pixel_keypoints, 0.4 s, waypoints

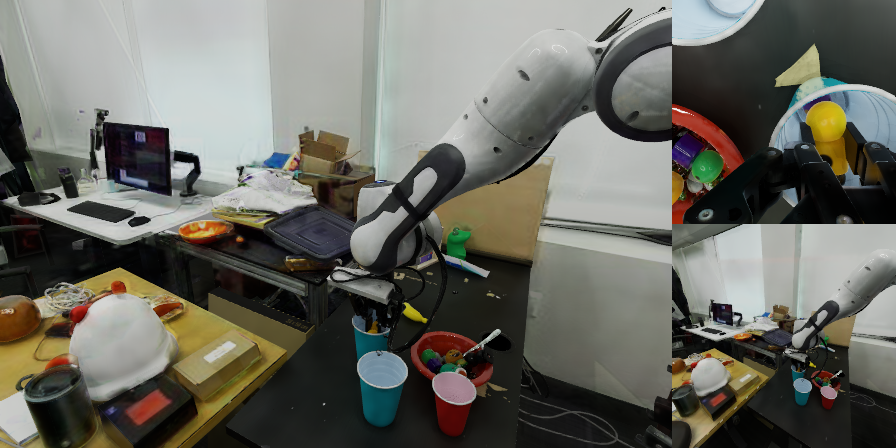R 89 244 819, 1 94 33, -81 -18 55, 27. Camera 618, 1 -93 -36

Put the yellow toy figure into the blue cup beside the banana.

R539593505541663516533659498
